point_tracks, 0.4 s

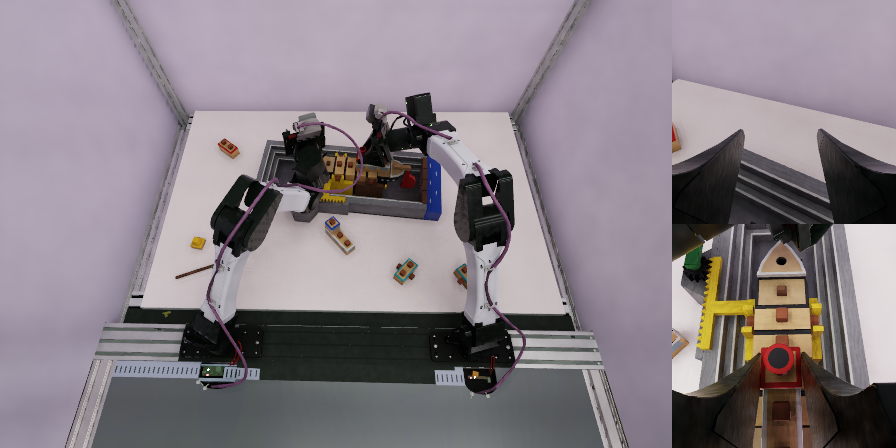R 71 -190 1002, -93 8 37, 11 -87 48, 31. L -107 -270 1022, -33 -89 31, 94 -30 14, 61. Camera 935, -2 -48 -88
0: (404.7, 148.3, 0.958)
1: (360.8, 162.5, 0.990)
2: (362.3, 148.1, 1.014)
10: (311.3, 164.3, 0.986)
11: (311.6, 124.8, 1.028)
12: (284.3, 132.3, 1.017)

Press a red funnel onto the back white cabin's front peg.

0: (406.9, 148.1, 0.956)
1: (362.4, 165.7, 0.983)
2: (364.5, 144.8, 1.018)
10: (311.2, 164.3, 0.986)
11: (311.6, 124.8, 1.028)
12: (284.3, 132.3, 1.017)
